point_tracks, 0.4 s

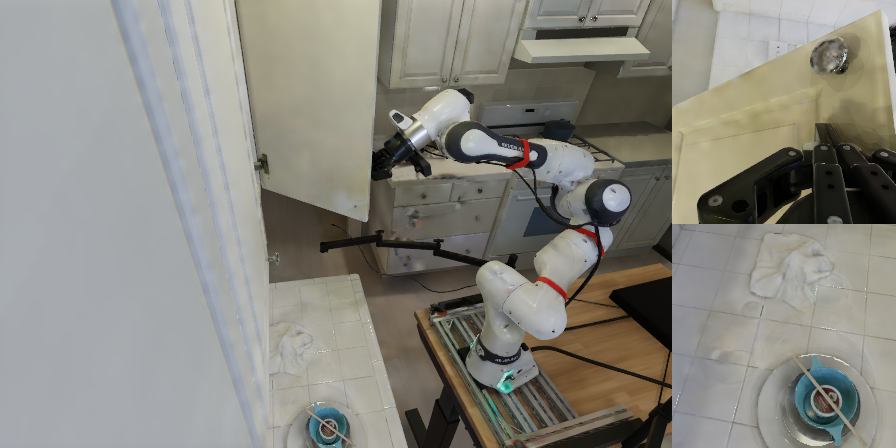R 66 -121 1004, -76 62 18, 30 58 -76, 0. Camera 1082, 0 -80 -60
0: (393.3, 152.9, 0.983)
1: (358.3, 179.1, 1.012)
2: (360.8, 182.6, 0.997)

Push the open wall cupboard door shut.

0: (382.6, 167.0, 0.925)
1: (345.1, 193.3, 0.955)
2: (347.2, 197.2, 0.939)
